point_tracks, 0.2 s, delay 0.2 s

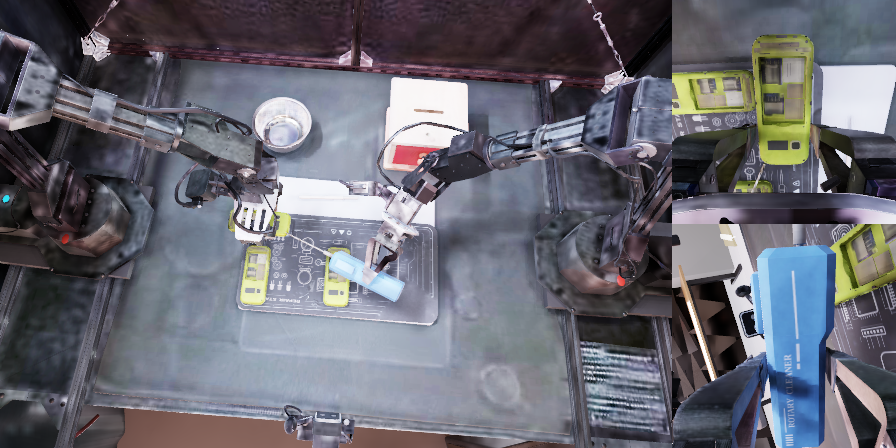R 58 88 806, -54 82 18, 27 -3 96, 35. L -119 -5 853, -2 37 93, 11 -92 37, 46. Camera 865, 2 -37 -93
0: (409.6, 217.5, 0.785)
1: (366.6, 277.3, 0.779)
2: (372.9, 273.0, 0.832)
10: (262.0, 193.1, 0.742)
11: (273.4, 205.0, 0.866)
12: (267.5, 238.5, 0.841)

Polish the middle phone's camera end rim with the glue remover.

0: (408.8, 217.6, 0.787)
1: (368.4, 276.0, 0.798)
2: (370.7, 274.4, 0.818)
10: (261.8, 193.1, 0.742)
11: (271.2, 216.1, 0.858)
12: (269.3, 226.8, 0.850)
